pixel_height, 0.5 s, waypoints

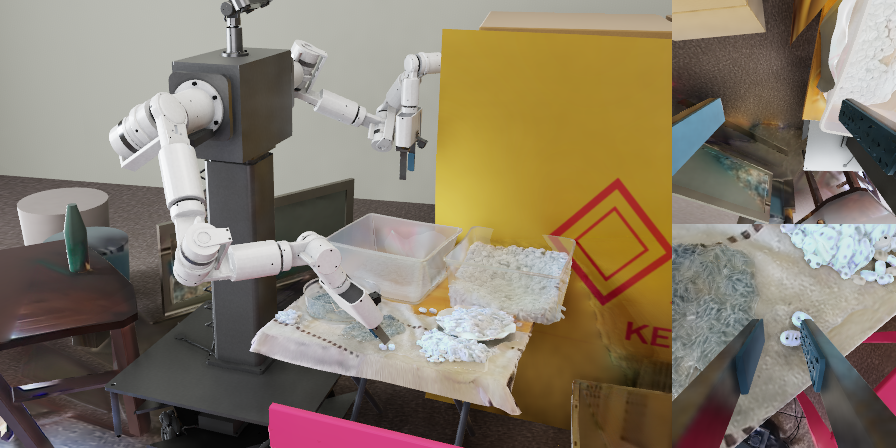R 102 860 1600, 50 82 26, 48 -1 -88, 29. L 214 644 2231, -1 100 0, -32 0 -95, 94. Camera 890, 0 34 94, 100 0 0

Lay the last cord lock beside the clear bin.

R339322043502550529499 L407171246
